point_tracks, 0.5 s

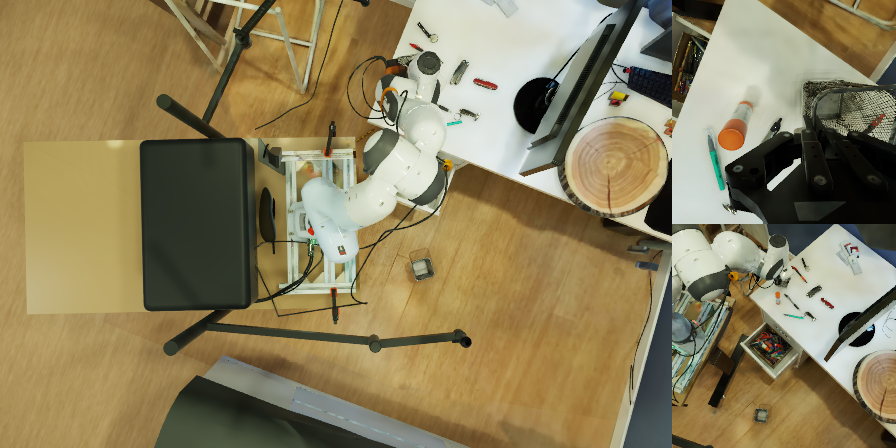R 262 -488 1873, 0 -9 100, -16 -98 -9, 6. Camera 1982, -2 0 -100
0: (416.8, 77.0, 1.754)
1: (412.2, 86.9, 1.875)
2: (411.2, 79.4, 1.872)

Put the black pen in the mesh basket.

0: (417.0, 76.3, 1.753)
1: (412.9, 89.6, 1.874)
2: (410.9, 74.9, 1.869)
